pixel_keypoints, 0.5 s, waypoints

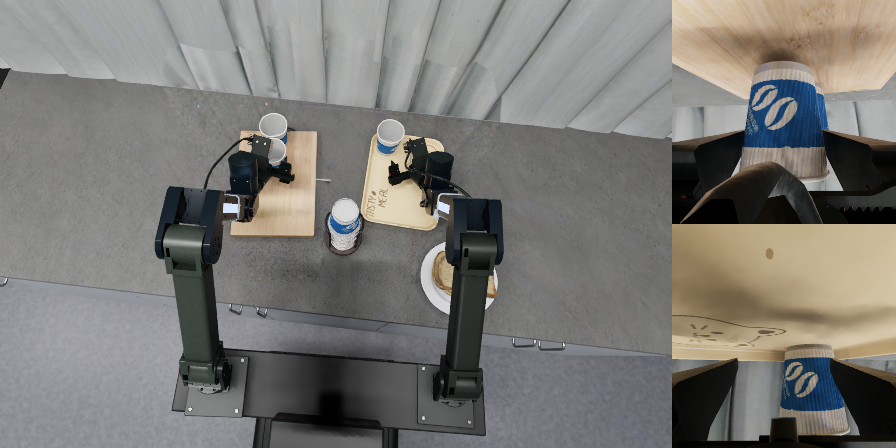R 205 -188 1096, -28 -55 78, -95 29 -13, 83. L -172 -183 1023, 23 -61 76, -96 -27 8, 70. Camera 1002, 1 -33 -94

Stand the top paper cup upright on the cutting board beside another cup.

R609437380597400397564401356 L420435505424395505452406505
